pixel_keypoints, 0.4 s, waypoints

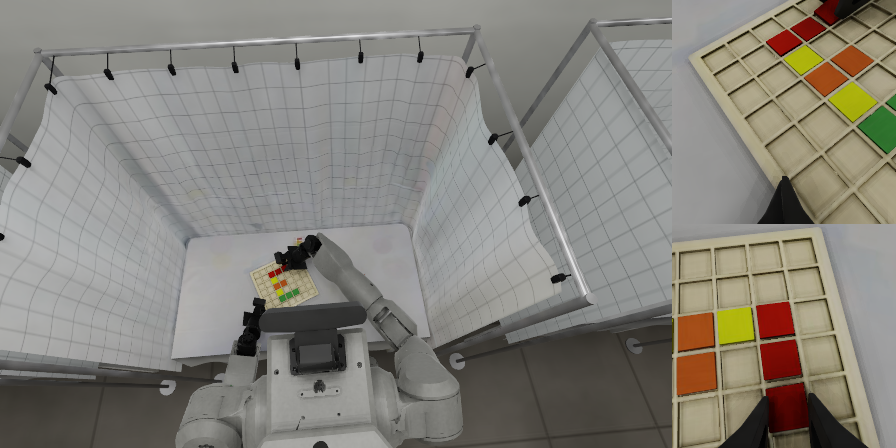R -210 179 1400, -63 50 59, -32 -86 39, 24. L -288 325 1331, 7 -43 90, 98 20 2, 0. Camera 1355, 0 -45 -90

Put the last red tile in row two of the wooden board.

R466546500450570502449560499 L419654500430623500425622500
